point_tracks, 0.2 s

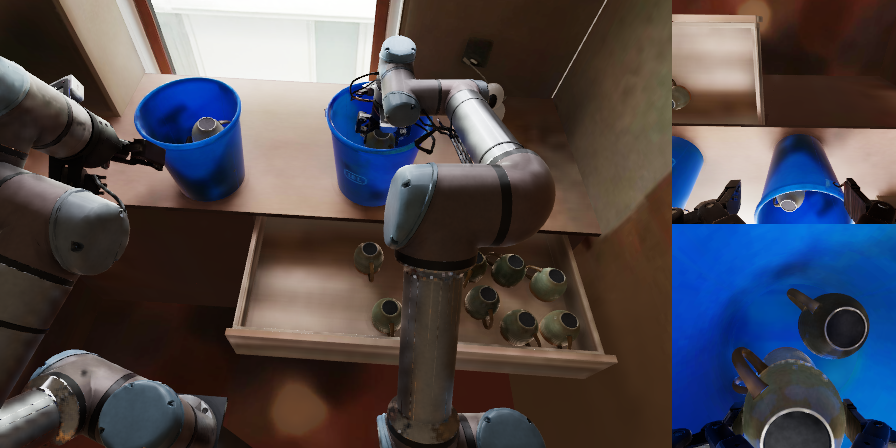R 126 -234 1150, -3 46 88, -100 -7 0, 83. L -348 -105 700, 3 10 99, -100 -5 4, 88. Camera 946, 2 -57 -82
0: (386.3, 111.8, 1.044)
1: (398.2, 143.1, 1.150)
2: (362.1, 140.4, 1.150)
10: (90.6, 142.1, 0.580)
11: (104.1, 161.8, 0.702)
12: (165.1, 164.7, 0.698)

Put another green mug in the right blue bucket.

0: (386.3, 111.8, 1.044)
1: (399.0, 143.1, 1.150)
2: (361.3, 140.4, 1.150)
10: (90.6, 142.0, 0.580)
11: (104.2, 161.8, 0.702)
12: (165.1, 164.6, 0.698)
